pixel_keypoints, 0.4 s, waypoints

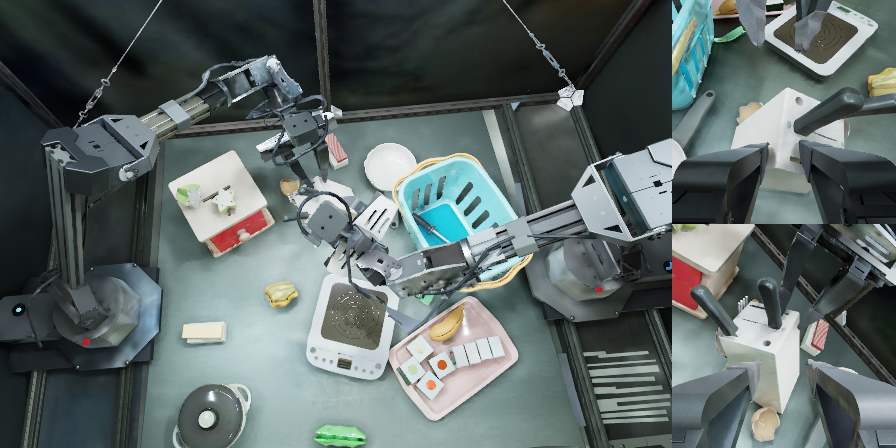R 6 -26 783, -41 -48 78, 59 -79 -18, 33. L -37 -85 837, 37 84 40, -88 46 -15, 21. Camera 878, -2 -38 -93

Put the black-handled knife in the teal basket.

R517536518476495505495457498 L455350506472442506488430506
